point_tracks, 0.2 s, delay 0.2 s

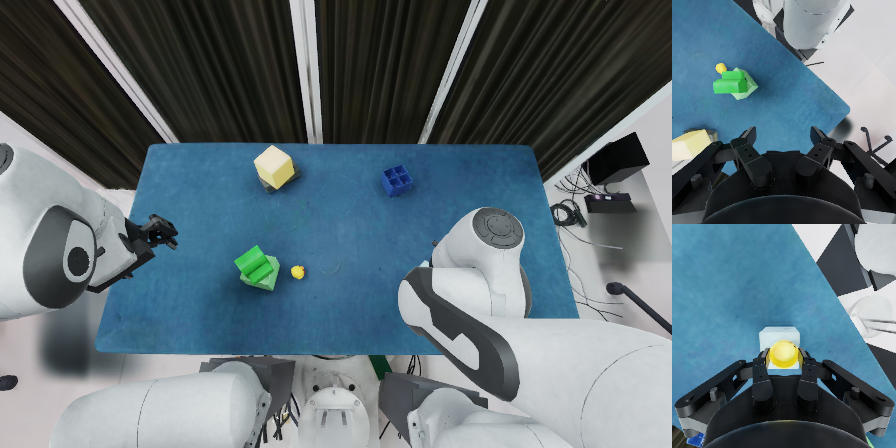R 222 129 759, -1 38 93, -63 72 -30, 43. L -352 66 624, 0 37 93, -79 57 -23, 85. Camera 851, 0 -37 -93
0: (449.0, 266.2, 0.648)
1: (439.4, 269.4, 0.768)
2: (424.5, 290.4, 0.749)
10: (110.3, 237.6, 0.513)
11: (124.8, 275.4, 0.613)
12: (175.4, 242.5, 0.636)

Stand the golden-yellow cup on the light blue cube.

0: (449.3, 263.6, 0.652)
1: (435.4, 272.7, 0.767)
2: (429.9, 280.5, 0.761)
10: (110.3, 237.5, 0.513)
11: (125.0, 275.3, 0.613)
12: (175.4, 242.5, 0.636)
